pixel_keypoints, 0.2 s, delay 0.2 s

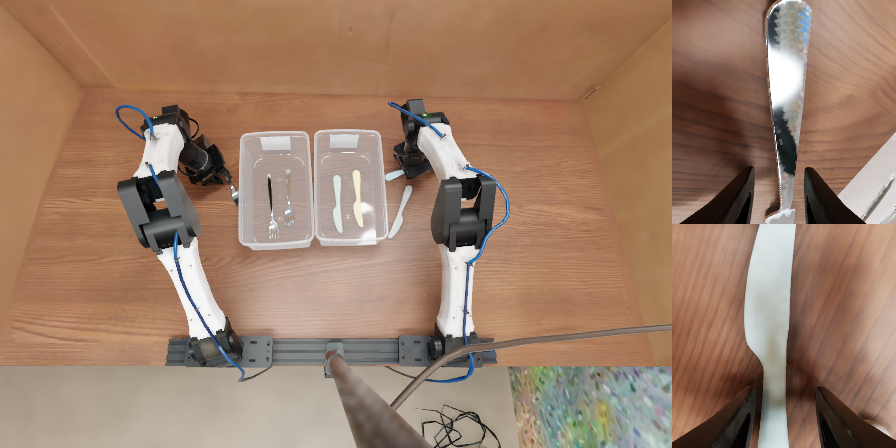R 212 -156 997, 8 25 97, 43 87 -26, 37. L -314 -130 959, 32 28 90, 82 -56 -12, 29. Camera 899, 4 -32 -95

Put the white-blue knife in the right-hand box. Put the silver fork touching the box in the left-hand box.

R575402530564415528575442525 L365412527402432522386449522
